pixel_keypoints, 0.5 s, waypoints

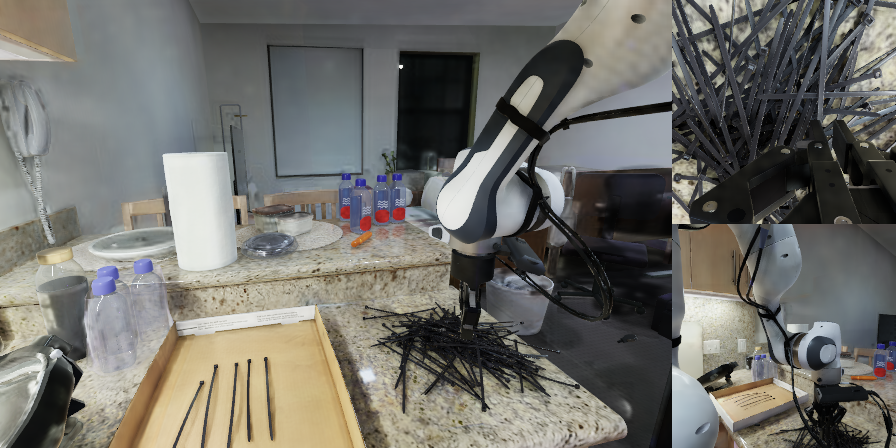R 255 207 636, 3 97 25, -30 24 -92, 13. Camera 426, -2 -97 -25

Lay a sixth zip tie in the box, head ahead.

R632591513627666515628682508
